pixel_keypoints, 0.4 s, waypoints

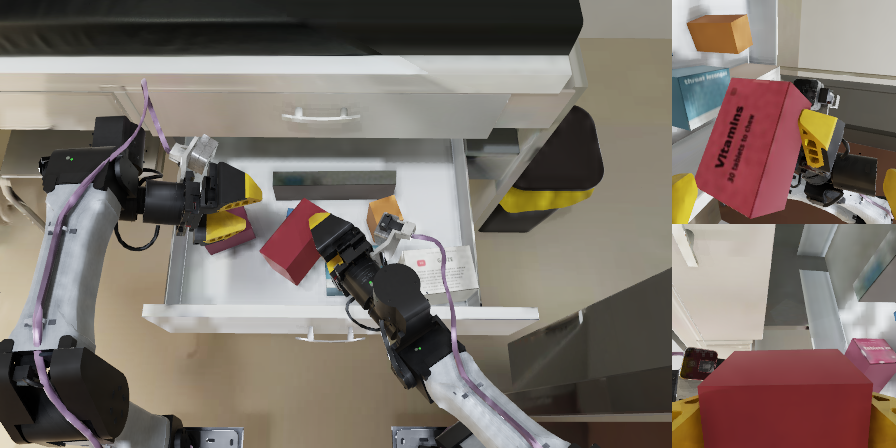R -21 12 759, -61 -66 44, 17 43 88, 67. L -127 -19 710, 92 8 38, 38 -39 -84, 94. Camera 920, 1 -36 -93

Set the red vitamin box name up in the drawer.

R542589526501479509491498460 L323463503422446491406500499
